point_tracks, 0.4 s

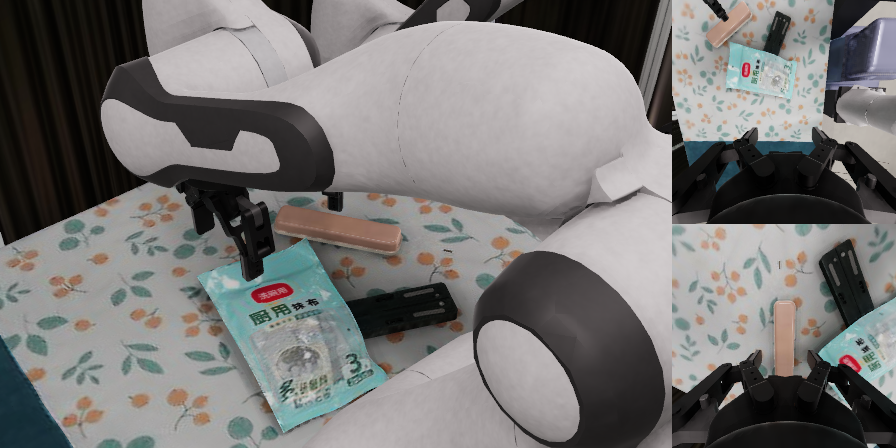R 10 -54 1407, -1 75 67, -27 64 -72, 72. L -113 26 1002, 3 74 67, 62 51 -60, 85. Camera 1010, 0 -74 -68
0: (343.6, 120.5, 1.327)
1: (350.8, 168.5, 1.440)
2: (334.3, 206.7, 1.374)
10: (215.1, 158.1, 0.921)
11: (256.6, 275.6, 0.970)
12: (201.2, 223.0, 1.033)

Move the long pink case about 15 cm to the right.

0: (341.3, 123.8, 1.332)
1: (349.0, 170.7, 1.445)
2: (331.7, 209.2, 1.380)
